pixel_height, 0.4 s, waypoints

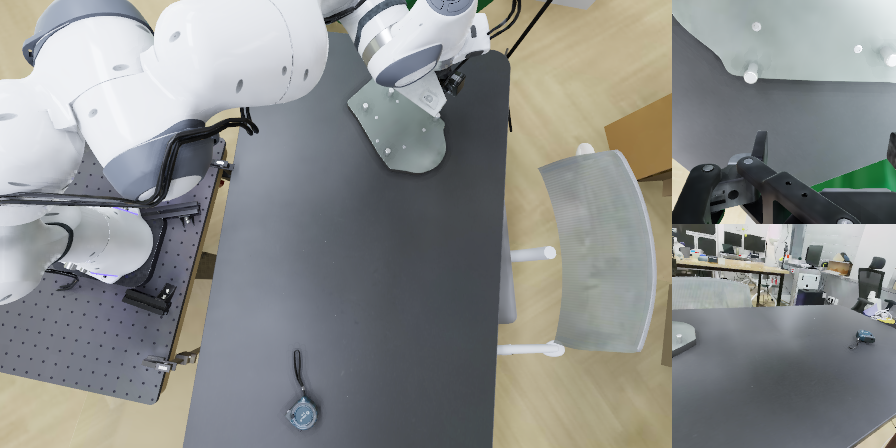R 213 756 462, 16 96 21, -78 0 62, 88. Camera 875, 0 99 16, 100 0 0

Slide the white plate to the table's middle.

R433080081501503500501
